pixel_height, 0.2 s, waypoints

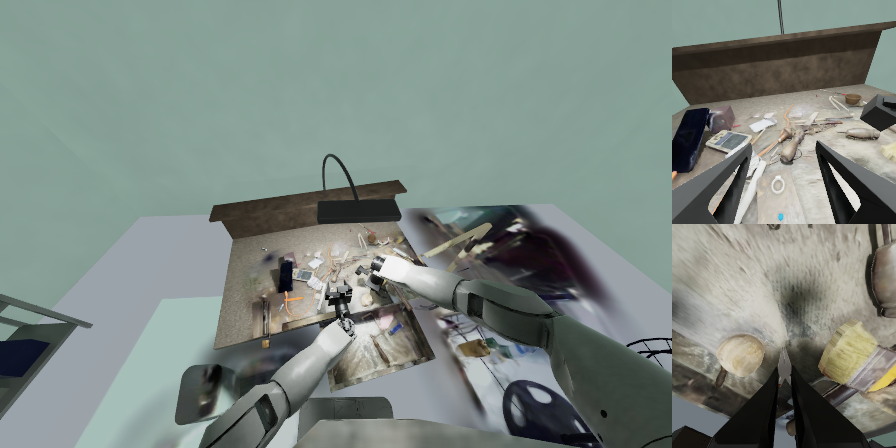R 192 907 424, 0 100 -1, 54 1 84, 15. L 4 838 416, -18 10 98, 98 10 17, 75. Base. Camera 955, 0 72 69, 100 0 0

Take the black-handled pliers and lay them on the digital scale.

R373283074504505502485 L340287107498503499501 B500500500
